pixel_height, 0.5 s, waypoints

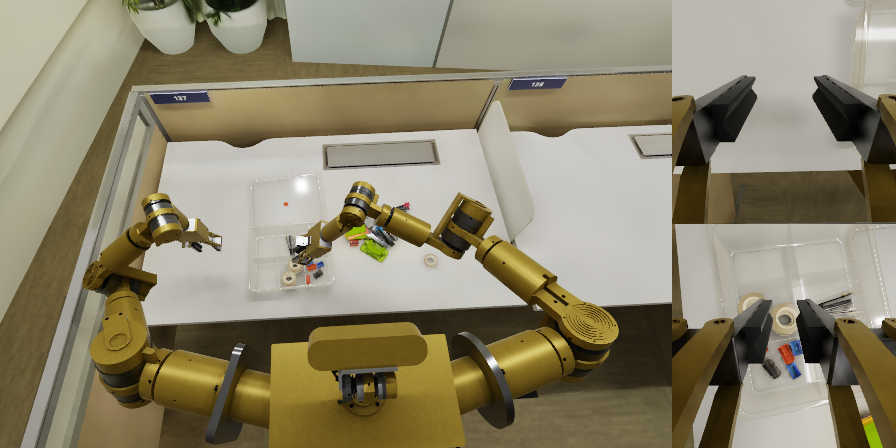R -136 1120 471, -46 88 10, 7 -7 99, 21. L -427 1114 496, 0 99 13, 100 -1 4, 51. Camera 1266, 0 89 47, 100 1 0

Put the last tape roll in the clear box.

R346244082493483491502 L209248152500500500501
